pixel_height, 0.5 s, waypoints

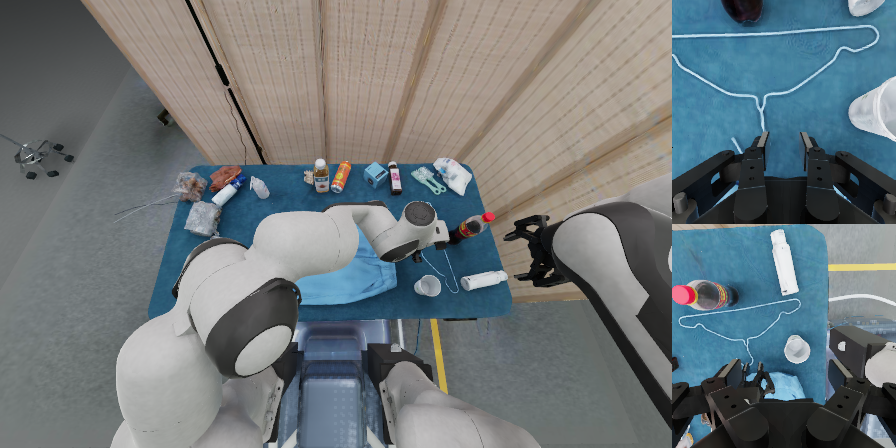R 431 488 116, -2 100 -1, -4 -1 -100, 85. L 298 757 208, 29 96 -1, 4 -2 -100, 30. Camera 853, 1 93 38, 100 -1 0

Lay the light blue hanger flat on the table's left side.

L413244046501485511499
